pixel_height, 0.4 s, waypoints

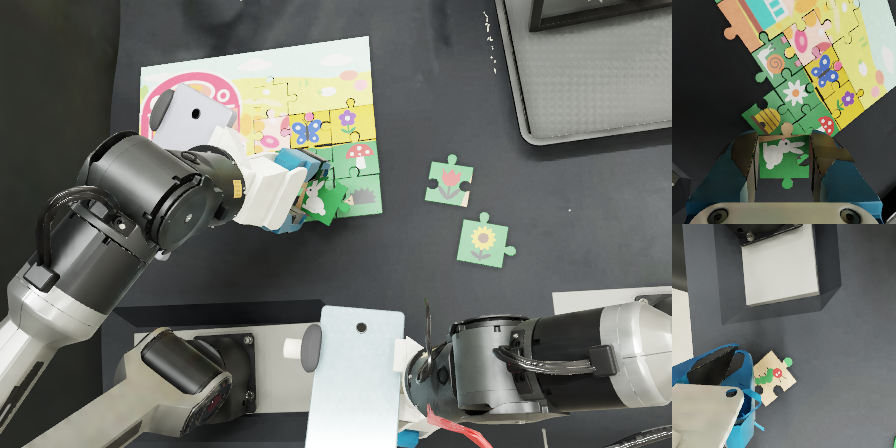R -57 671 -60, -38 91 -15, 9 20 98, 0. L -137 630 178, 10 96 27, 50 -29 82, 45. Camera 703, -16 96 21, 99 16 0

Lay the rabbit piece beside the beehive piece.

R311331052495534524500 L248200047493436494495
